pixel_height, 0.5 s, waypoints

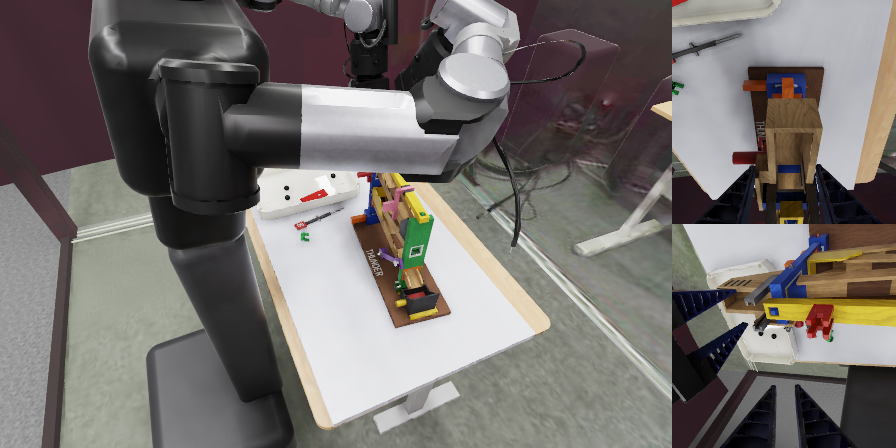R 114 470 742, -30 89 33, 11 37 -92, 16. L 93 568 848, 8 97 -25, 96 0 29, 46. Camera 821, 0 72 69, 100 0 0

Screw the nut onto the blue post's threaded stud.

R389127352500500500499 L364136264502494502490
